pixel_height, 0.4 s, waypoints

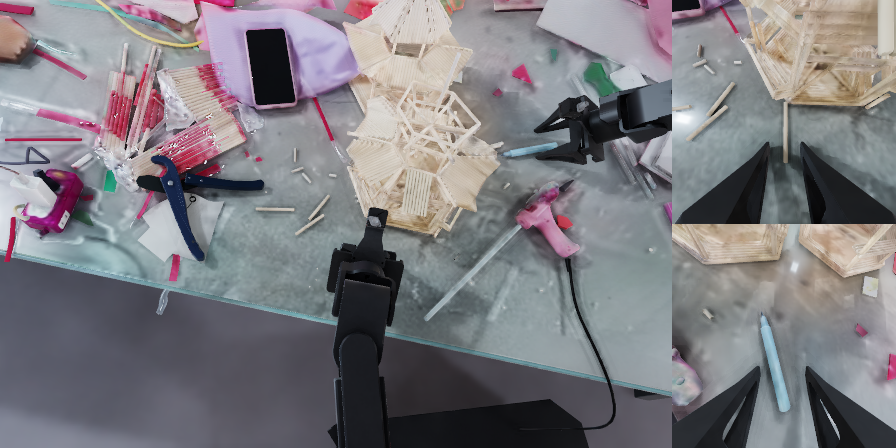R 414 681 498, -62 77 17, 4 -19 98, 51. L 83 686 276, 11 70 70, 99 1 -17, 35. Camera 699, 5 90 43, 100 -5 0

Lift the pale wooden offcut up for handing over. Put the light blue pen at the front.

R541148011499500500449 L366258003497500500465
